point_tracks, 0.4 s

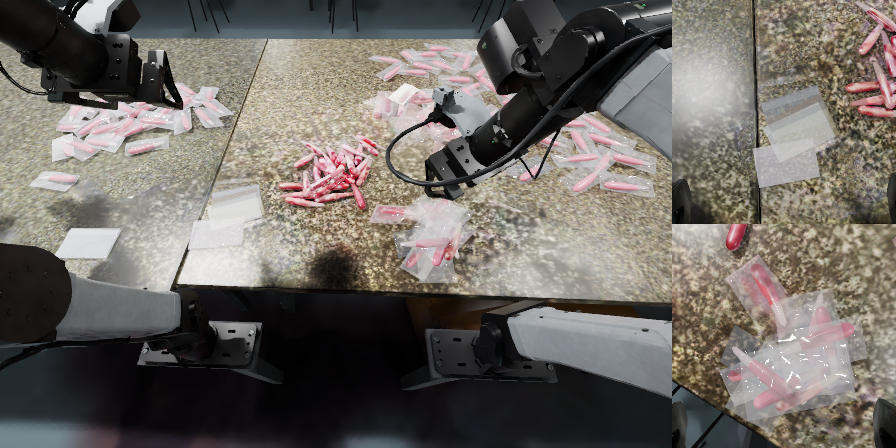R 189 -76 451, -15 27 95, 85 -46 27, 91. L -282 -179 404, 5 6 100, 100 3 -5, 98. Camera 548, -2 -55 -83
0: (507.0, 134.9, 0.336)
1: (426.4, 192.1, 0.436)
2: (476.8, 163.3, 0.465)
10: (55.1, 41.1, 0.285)
11: (181.5, 101.0, 0.401)
12: (103.0, 100.2, 0.407)

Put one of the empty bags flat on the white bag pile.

0: (444.9, 167.4, 0.368)
1: (403.9, 194.3, 0.496)
2: (470.9, 190.4, 0.469)
